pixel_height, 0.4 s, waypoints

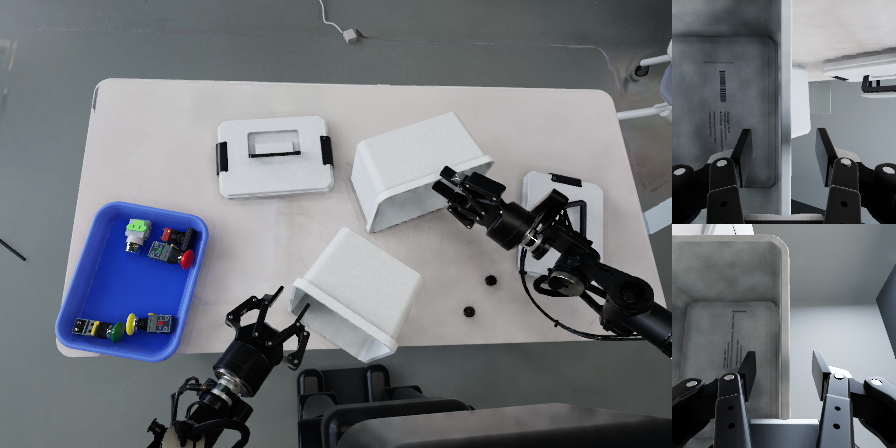R 248 692 303, -78 8 62, -3 -100 8, 50. L -13 743 93, 51 36 78, -84 0 54, 50. Camera 865, 8 95 30, 100 -8 0

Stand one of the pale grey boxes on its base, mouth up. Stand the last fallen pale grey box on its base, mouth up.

R437173176501500501499 L296294119501500500499
